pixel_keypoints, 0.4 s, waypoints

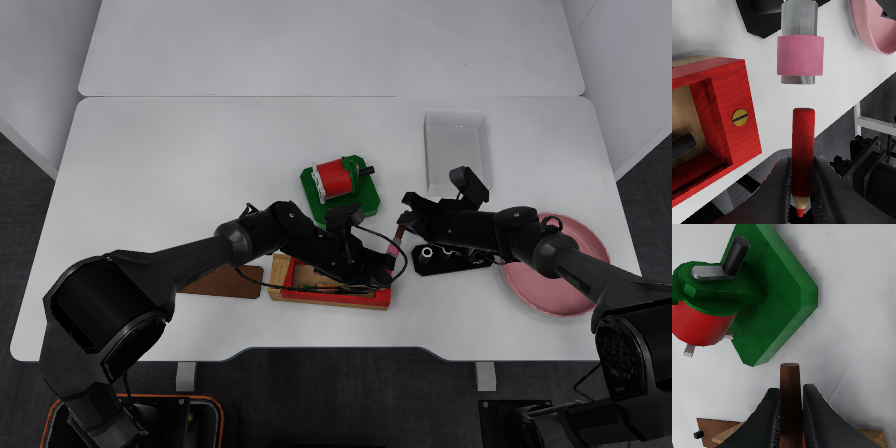R 128 -4 832, -56 -8 82, 66 55 51, 12. L 75 93 776, 71 41 57, 67 -12 -74, 10. Camera 876, 0 -41 -91

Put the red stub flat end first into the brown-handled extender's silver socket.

R624504499568490503574500496 L492533513549572517539573508
